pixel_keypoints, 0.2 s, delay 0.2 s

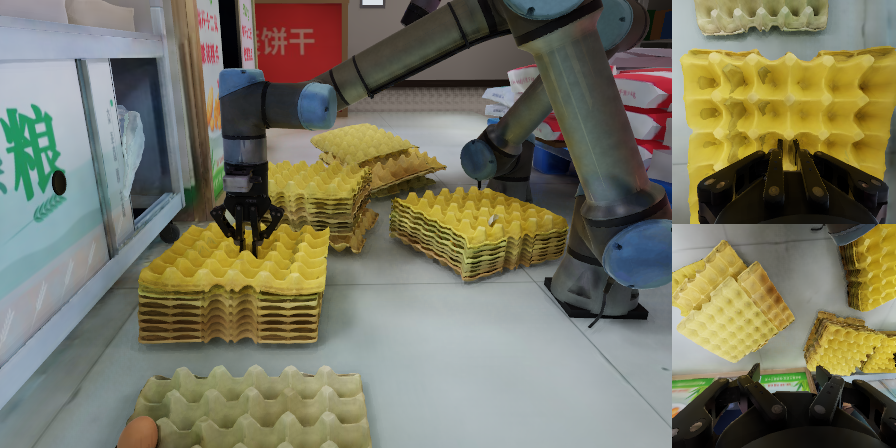R 163 -474 1441, -48 83 30, -6 31 -95, 88. L -161 52 897, -3 95 30, -100 -3 1, 18. Camera 453, 0 -94 -33

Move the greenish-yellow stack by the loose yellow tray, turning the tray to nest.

R575207500553264503555264497 L448443502440536502457537502
